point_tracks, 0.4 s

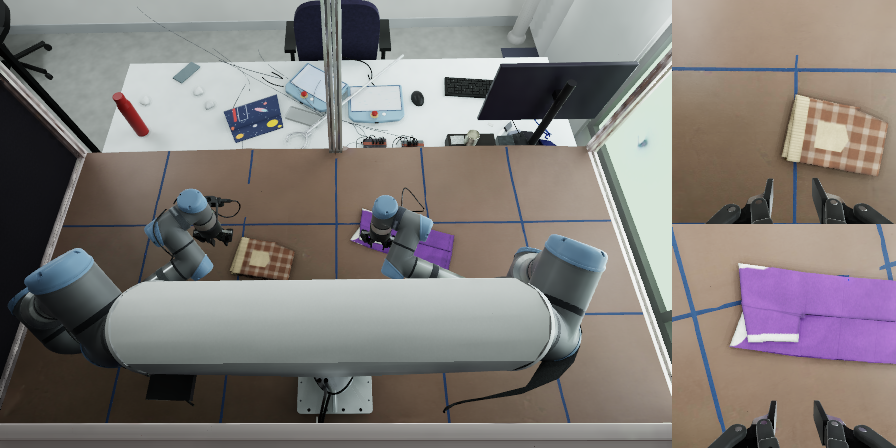R 159 83 1523, 2 44 90, 97 21 -13, 43. L -423 68 1455, 2 44 90, 100 -1 -2, 44. Camera 1544, -2 -44 -90
0: (380.1, 232.5, 1.416)
1: (369.5, 243.9, 1.527)
2: (385.8, 247.6, 1.519)
10: (209.9, 228.5, 1.347)
11: (228.7, 242.6, 1.454)
12: (211.3, 242.8, 1.455)

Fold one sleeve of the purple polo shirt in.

0: (364.3, 213.7, 1.497)
1: (355.2, 226.8, 1.606)
2: (370.9, 228.2, 1.602)
10: (210.0, 228.5, 1.347)
11: (228.7, 242.6, 1.454)
12: (211.3, 242.8, 1.455)
